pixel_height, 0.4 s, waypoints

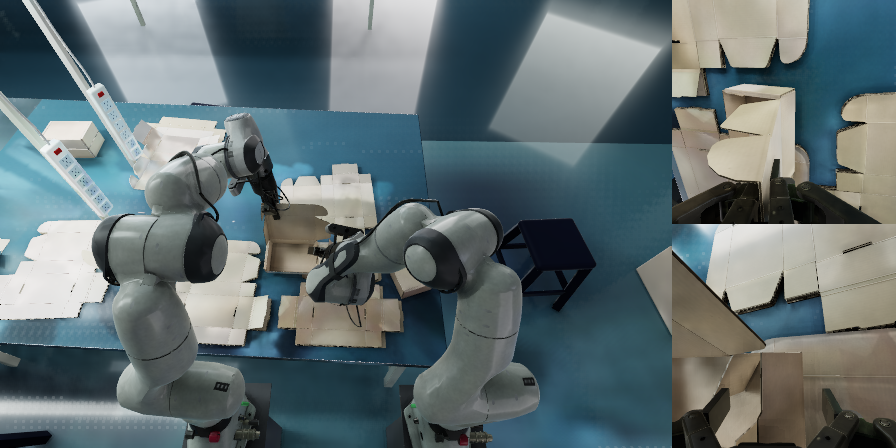R -27 1112 632, -32 82 48, 94 35 2, 86. L -185 971 695, 21 95 -23, 5 23 97, 3. Camera 1170, 1 83 56, 100 -1 0

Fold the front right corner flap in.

R324254064495493516501 L277216200500500500498
